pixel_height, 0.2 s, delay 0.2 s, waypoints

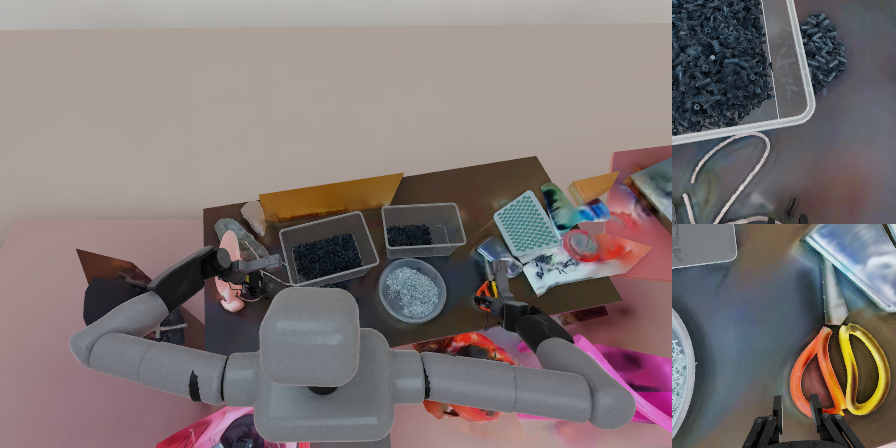R 495 1215 406, 4 88 47, 100 -1 -7, 26. L -248 1186 436, 37 93 6, 14 1 -99, 22. Camera 1284, 0 87 50, 100 0 0

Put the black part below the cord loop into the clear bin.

R483299069500500500501 L261295060497505513501
